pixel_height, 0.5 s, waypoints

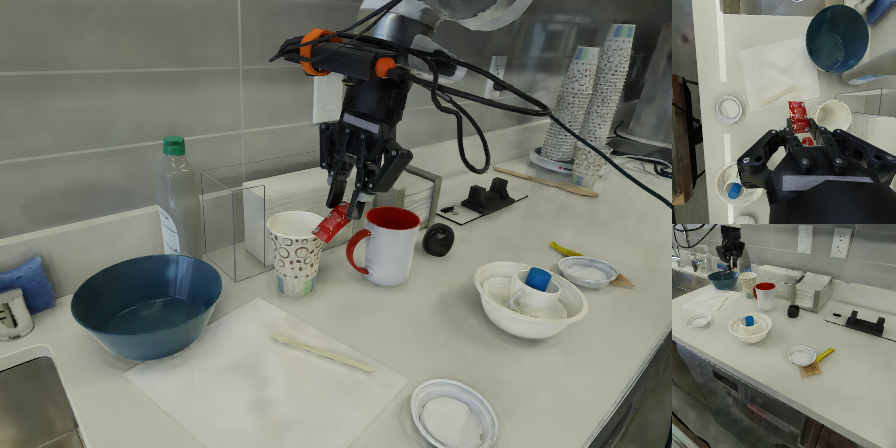R 25 216 498, -19 97 -15, -66 -2 75, 35. Camera 396, 3 44 90, 100 -6 0

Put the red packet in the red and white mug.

R395177181532502460484
